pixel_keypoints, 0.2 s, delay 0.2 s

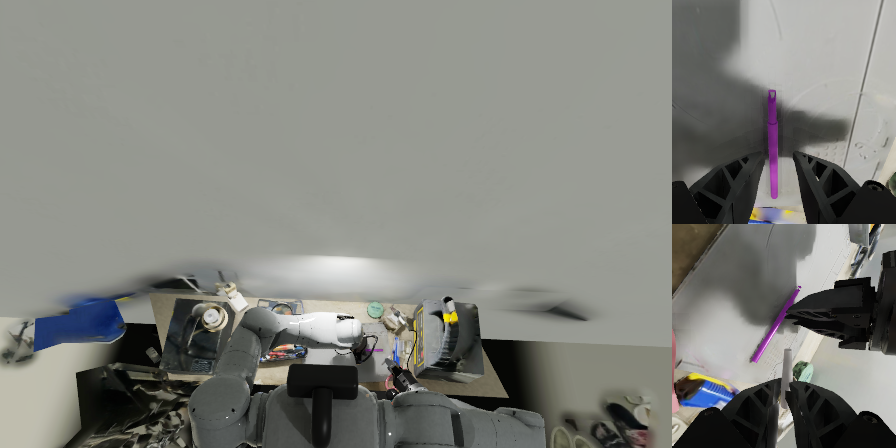R 191 488 1335, -40 -32 86, -47 -73 -50, 9. L 107 468 1411, 30 47 83, -2 -87 50, 22. Camera 1485, 1 -50 -87

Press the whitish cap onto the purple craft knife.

R572737500553705498552701502 L520675505528680503528692507
